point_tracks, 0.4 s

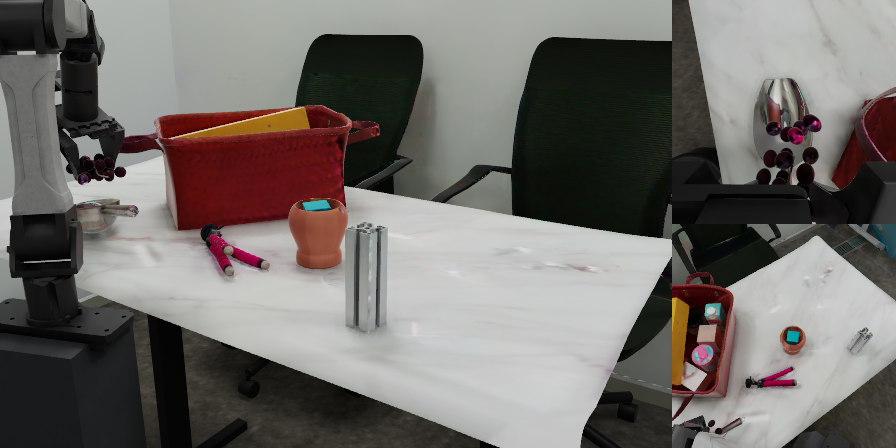R -413 -90 1248, -18 79 59, 73 -30 62, 54. Camera 432, -1 -95 -32
0: (93.2, 109.4, 1.177)
1: (74.0, 176.8, 1.225)
2: (114.5, 165.8, 1.271)

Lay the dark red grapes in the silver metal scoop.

0: (85.3, 109.4, 1.214)
1: (74.6, 170.7, 1.274)
2: (92.0, 165.0, 1.298)
